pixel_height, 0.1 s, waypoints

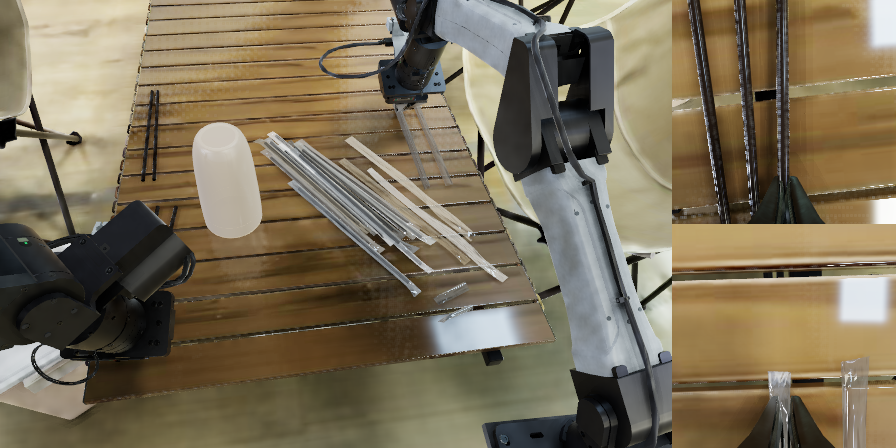R 141 539 678, -5 94 34, 99 -1 15, 6. L -199 529 233, -3 95 32, 100 1 5, 4. Camera 551, 4 80 60, 100 -5 0

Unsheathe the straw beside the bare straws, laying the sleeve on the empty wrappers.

R400105011499500500494 L144332021499500501498
